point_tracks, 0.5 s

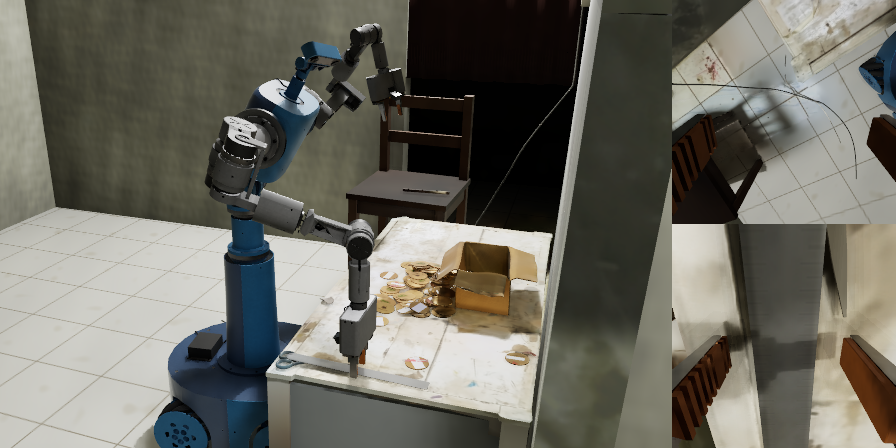R 50 321 1518, 0 94 35, 35 -33 88, 52. L 202 -392 2400, 23 93 30, -78 36 -51, 68. Base. Head -23 60. Camera 841, 0 -94 -34
0: (358.6, 318.6, 1.476)
1: (352.8, 374.0, 1.486)
2: (362.9, 357.6, 1.549)
10: (385.4, 81.4, 2.364)
11: (383.2, 118.0, 2.377)
12: (401.4, 111.3, 2.422)
base: (0.000, 0.000, 0.000)
head: (-0.404, 1.049)

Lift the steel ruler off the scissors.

0: (358.5, 320.8, 1.478)
1: (352.7, 376.1, 1.488)
2: (362.8, 359.8, 1.551)
10: (385.4, 81.3, 2.364)
11: (383.2, 117.9, 2.377)
12: (401.3, 111.2, 2.422)
head: (-0.402, 1.049)
